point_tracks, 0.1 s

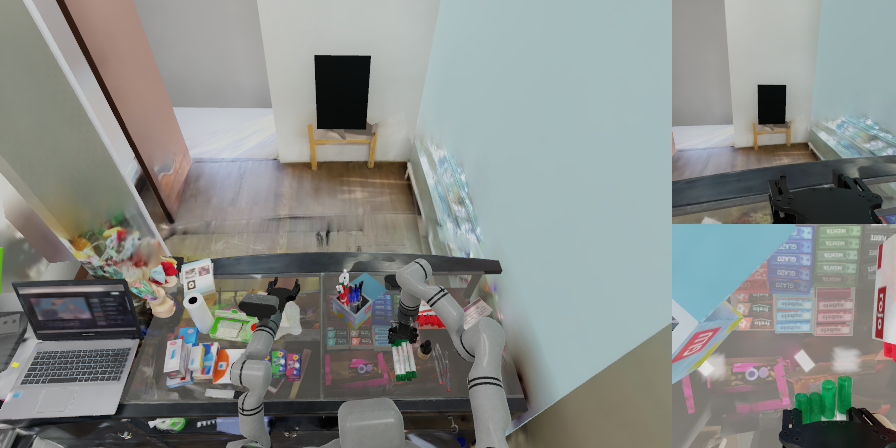R 206 376 1117, 0 77 63, 100 -1 1, 47. L -157 183 1109, 14 -49 86, 99 9 -11, 62. Camera 1091, 0 -68 -73
0: (406.0, 320.4, 1.041)
1: (390.6, 343.4, 1.116)
2: (411.7, 343.1, 1.117)
10: (275.1, 309.3, 1.006)
11: (298.8, 283.9, 1.104)
12: (273.3, 281.1, 1.113)

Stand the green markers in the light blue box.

0: (406.6, 319.0, 1.034)
1: (398.3, 342.1, 1.110)
2: (405.1, 342.0, 1.110)
